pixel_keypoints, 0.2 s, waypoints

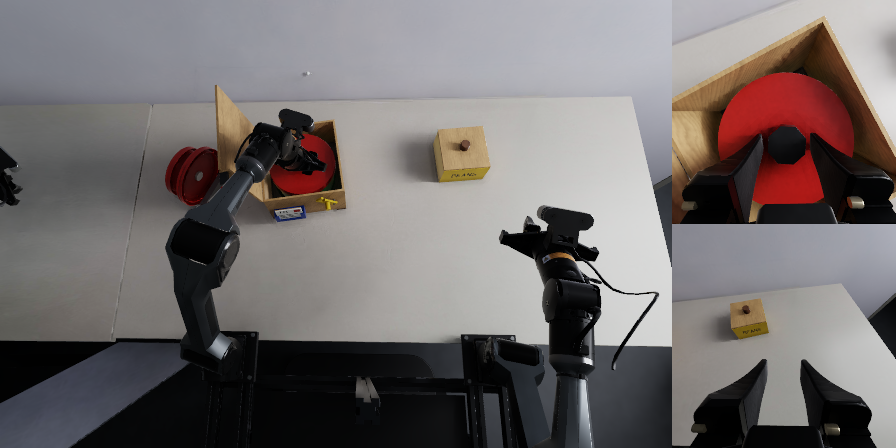R 395 2 795, 20 -51 84, 97 19 -12, 36. L -87 -155 1010, 18 -3 98, 93 32 -16, 53. Camera 1031, -5 -30 -95

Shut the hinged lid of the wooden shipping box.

R717555500685498501718506500 L446385442477405448446389449
